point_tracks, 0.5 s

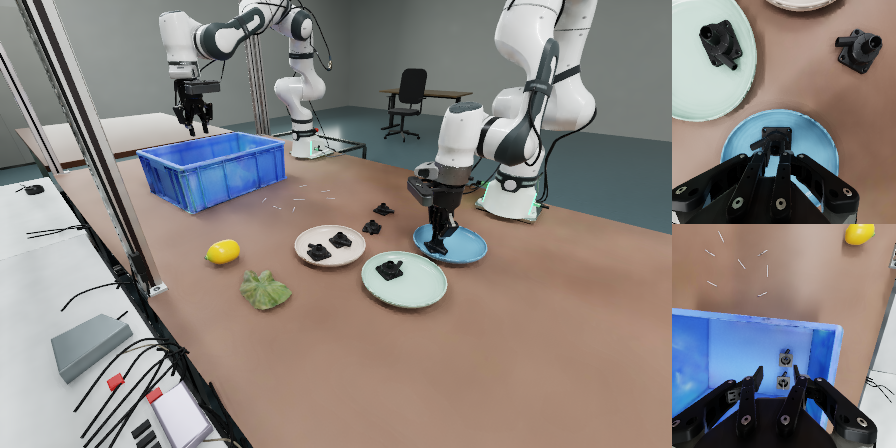R -494 -331 1048, 0 87 49, -51 42 -75, 54. L 288 44 823, 0 87 49, -12 -49 86, 18. Camera 479, 0 -87 -49
0: (191.1, 96.1, 0.989)
1: (207.8, 130.5, 1.075)
2: (190.2, 134.2, 1.020)
10: (445.4, 201.1, 0.764)
11: (434.9, 236.0, 0.839)
12: (440.5, 243.2, 0.807)

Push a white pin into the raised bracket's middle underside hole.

0: (214.5, 99.5, 1.003)
1: (228.5, 133.1, 1.088)
2: (214.2, 136.8, 1.036)
10: (446.6, 194.4, 0.756)
11: (437.2, 231.8, 0.824)
12: (440.2, 235.5, 0.807)
